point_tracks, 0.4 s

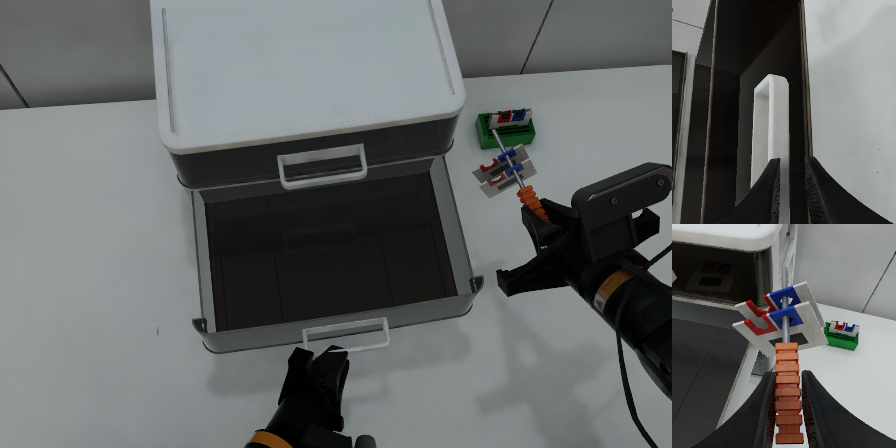R 212 -8 737, -30 -50 81, 92 -36 12, 14. L 2 155 806, 41 -58 70, 8 79 61, 13. Camera 950, 0 -39 -92
0: (611.5, 281.5, 0.639)
1: (525.7, 221.9, 0.735)
2: (554.7, 210.2, 0.739)
10: (289.0, 445.7, 0.722)
11: (339.0, 370.7, 0.816)
12: (336.6, 351.1, 0.796)

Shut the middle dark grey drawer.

0: (553.2, 327.3, 0.623)
1: (456.4, 276.8, 0.714)
2: (471.0, 265.1, 0.719)
10: (289.0, 445.8, 0.722)
11: (338.8, 369.3, 0.815)
12: (336.8, 352.8, 0.798)
